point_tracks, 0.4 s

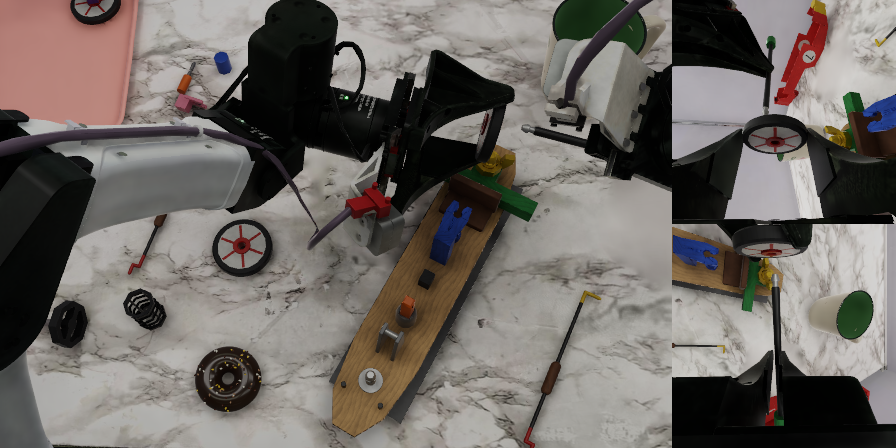R 241 -65 569, -40 -12 91, 27 -96 -1, 7. L 136 -84 599, 96 26 -7, -11 61 78, 67. Camera 697, -5 -41 -91
0: (751.9, 150.7, 0.459)
1: (611.9, 163.8, 0.569)
2: (620.5, 133.1, 0.568)
10: (358.2, 99.6, 0.608)
11: (473.3, 164.6, 0.634)
12: (500.8, 94.7, 0.565)

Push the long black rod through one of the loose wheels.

0: (752.1, 150.7, 0.459)
1: (613.2, 159.6, 0.568)
2: (619.5, 137.1, 0.568)
10: (367.8, 95.0, 0.601)
11: (486.6, 156.8, 0.619)
12: (510.3, 95.8, 0.560)
